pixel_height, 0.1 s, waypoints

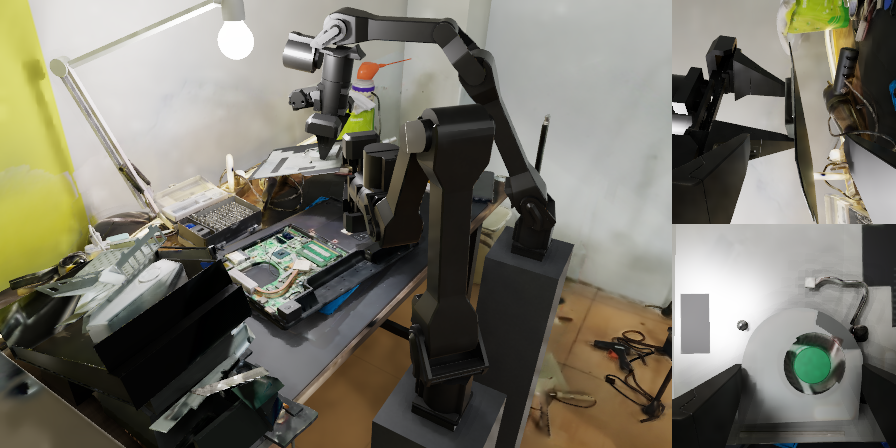R -18 430 1022, -13 99 0, 20 3 98, 62. L 24 433 931, -27 4 96, 2 100 -4, 53. Camera 594, 0 51 86, 100 0 0

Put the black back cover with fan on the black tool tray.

R327148165498500501487 L350170162500500500513
